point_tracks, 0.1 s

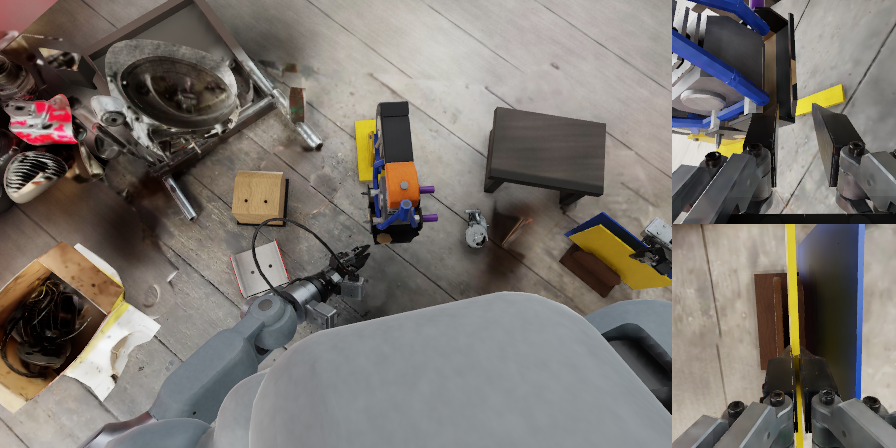R 656 69 1031, -9 9 99, 67 -73 13, 4. L 70 62 1060, 64 -42 64, 4 85 52, 22. Camera 1203, 0 -24 -97
0: (677.5, 253.8, 0.912)
1: (630.0, 259.5, 1.030)
2: (636.4, 251.4, 1.033)
10: (332.4, 277.4, 0.983)
11: (366.7, 259.0, 1.071)
12: (366.6, 243.8, 1.049)

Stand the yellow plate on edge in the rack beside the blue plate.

0: (671.4, 255.5, 0.929)
1: (625.9, 260.2, 1.047)
2: (631.2, 253.6, 1.049)
10: (332.3, 277.4, 0.983)
11: (366.6, 259.1, 1.071)
12: (366.6, 243.7, 1.049)
